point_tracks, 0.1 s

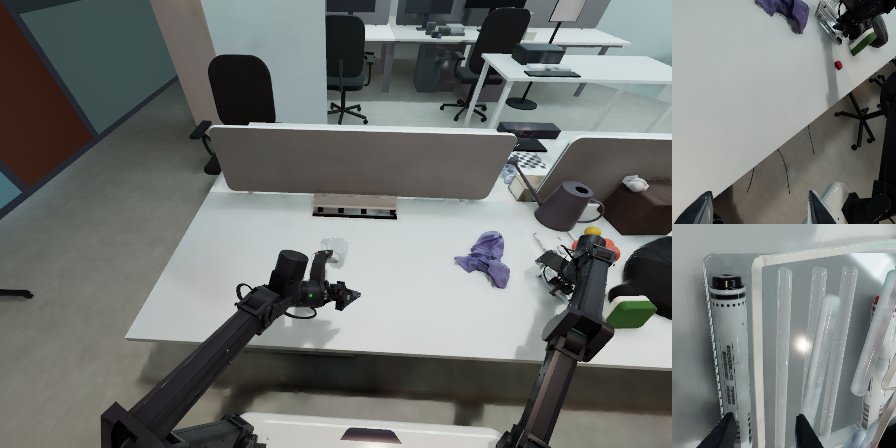R 766 205 928, 35 50 79, 80 -60 3, 29. L 34 170 675, 82 13 56, 57 -11 -81, 46. Camera 851, 0 -70 -72
0: (577.1, 272.1, 0.832)
1: (559.2, 289.6, 0.927)
2: (570.4, 280.7, 0.928)
10: (306.7, 294.4, 0.608)
11: (358.6, 295.1, 0.648)
12: (341.9, 292.5, 0.702)

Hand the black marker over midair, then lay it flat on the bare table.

0: (579.1, 276.6, 0.836)
1: (561.2, 294.1, 0.929)
2: (572.4, 285.5, 0.930)
10: (306.7, 294.3, 0.608)
11: (358.5, 295.1, 0.648)
12: (342.0, 292.6, 0.701)
